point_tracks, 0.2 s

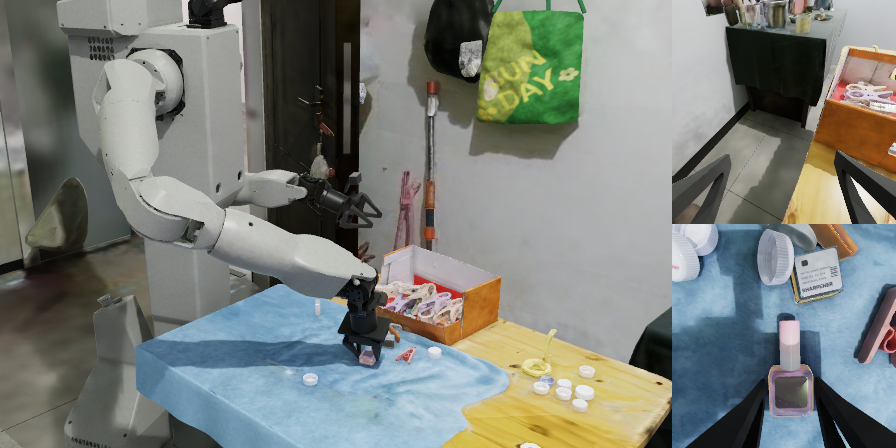R 71 289 1743, 11 80 59, 93 13 -34, 41. L 104 -13 2177, 89 41 -18, -33 33 -88, 90. Camera 889, 0 -94 -34
0: (363.4, 314.8, 1.671)
1: (355.3, 351.6, 1.753)
2: (381.2, 356.7, 1.732)
10: (334.9, 201.6, 2.198)
11: (367.6, 225.8, 2.128)
12: (379.1, 212.8, 2.225)

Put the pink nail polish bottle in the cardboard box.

0: (363.3, 314.4, 1.671)
1: (359.9, 352.1, 1.749)
2: (376.6, 355.4, 1.736)
10: (334.7, 201.5, 2.196)
11: (367.5, 225.7, 2.126)
12: (378.9, 212.7, 2.223)
